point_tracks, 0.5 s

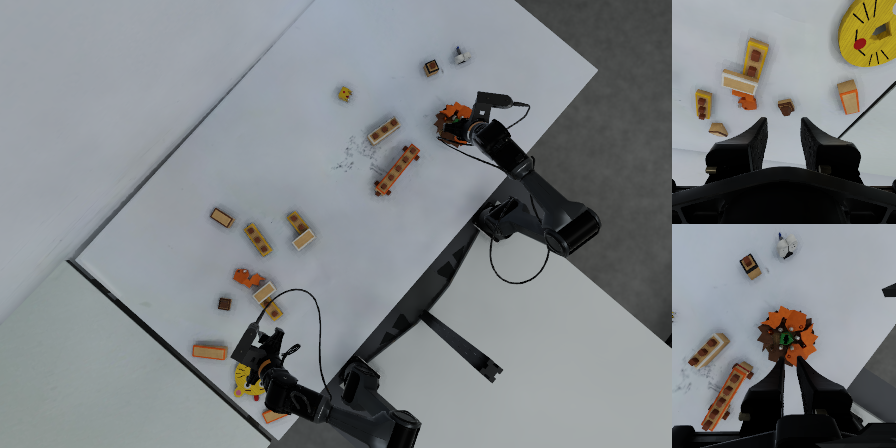R 337 -248 1219, 0 -25 97, 99 12 3, 15. L -193 294 1169, -36 -24 90, -50 86 2, 34. Camera 1340, 0 -4 -100
0: (479.0, 131.5, 1.103)
1: (458.8, 128.0, 1.219)
2: (472.1, 129.6, 1.220)
10: (269.8, 366.6, 1.060)
11: (253.0, 351.3, 1.169)
12: (263.8, 332.8, 1.168)

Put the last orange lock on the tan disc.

0: (495.2, 132.3, 1.040)
1: (465.9, 126.1, 1.151)
2: (479.6, 125.1, 1.155)
10: (250.2, 333.8, 1.080)
11: (240.4, 324.2, 1.194)
12: (250.4, 306.2, 1.193)
